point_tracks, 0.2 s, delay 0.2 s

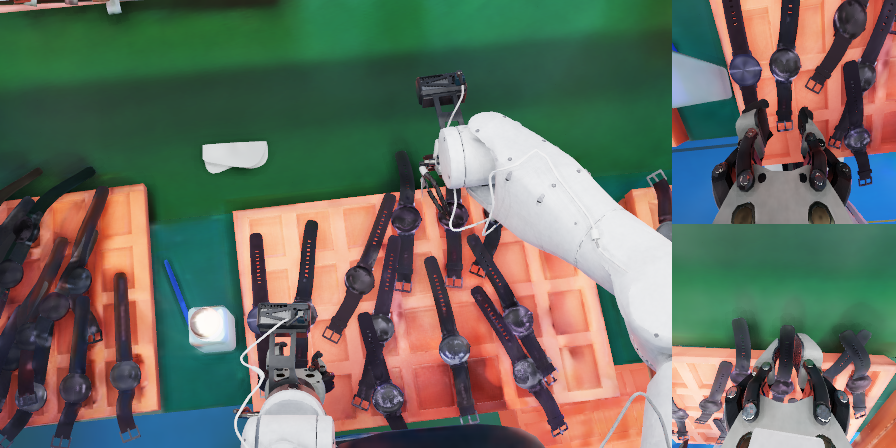R 173 -98 1298, -4 -6 100, 99 -15 3, 19. L -53 194 1206, 0 -27 96, 100 0 0, 37. Camera 1280, 0 -24 -97
0: (464.7, 158.6, 1.178)
1: (437.0, 161.9, 1.297)
2: (461.9, 158.2, 1.298)
10: (294.9, 399.9, 1.091)
11: (318.9, 360.4, 1.206)
12: (278.6, 360.5, 1.206)

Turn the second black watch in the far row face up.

0: (473.7, 148.4, 1.126)
1: (450.1, 151.4, 1.246)
2: (463.5, 149.5, 1.246)
10: (298.2, 399.4, 1.056)
11: (335.4, 349.8, 1.162)
12: (288.3, 344.7, 1.168)
